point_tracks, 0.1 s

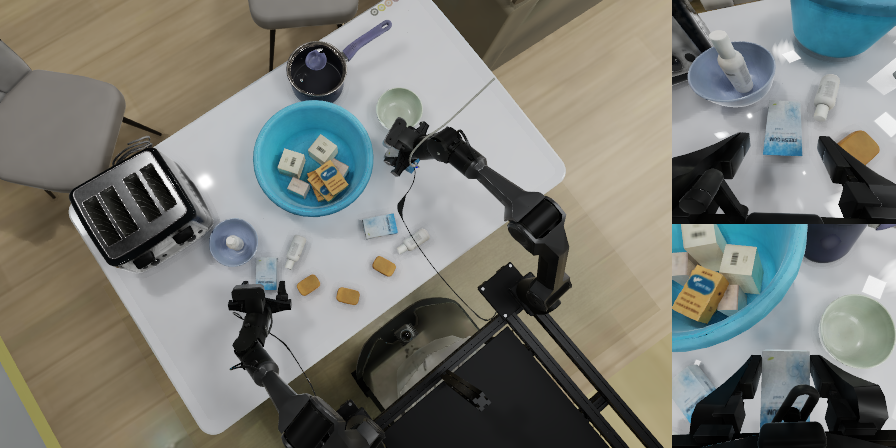R 160 -197 1204, -39 -7 92, 50 -85 15, 55. L -191 166 1194, 1 -56 83, 100 -1 -2, 80. Camera 1258, 0 -16 -99
0: (421.3, 146.3, 1.094)
1: (389.0, 161.8, 1.199)
2: (402.7, 138.5, 1.210)
10: (256.8, 319.8, 1.094)
11: (282.6, 286.5, 1.193)
12: (245.1, 286.6, 1.195)

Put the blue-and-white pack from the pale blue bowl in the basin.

0: (420.8, 147.1, 1.066)
1: (385.5, 159.8, 1.167)
2: (400.0, 138.0, 1.178)
10: (257.4, 315.9, 1.109)
11: (282.6, 283.3, 1.209)
12: (245.2, 283.3, 1.209)
